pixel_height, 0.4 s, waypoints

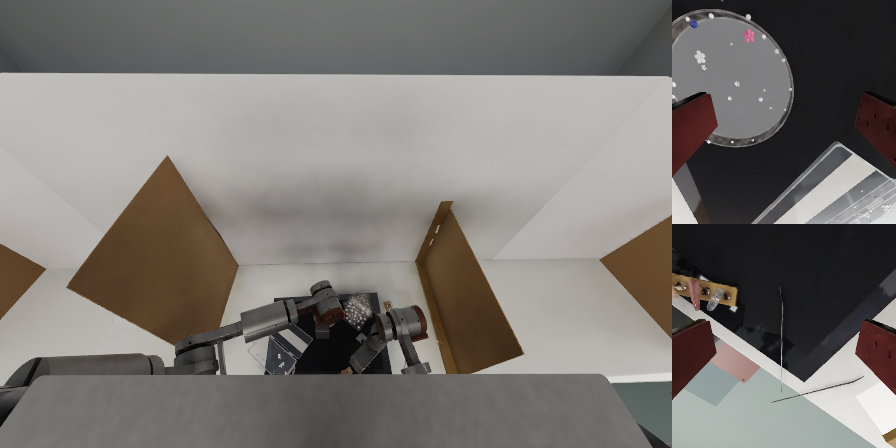R 121 868 175, -1 100 1, 74 0 67, 84. L -33 922 295, 0 100 0, 1 0 -100, 84. Base. Camera 970, 1 75 66, 100 -1 0

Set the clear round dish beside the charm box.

R368355102500500500500 L324324039500500500441 B500500500
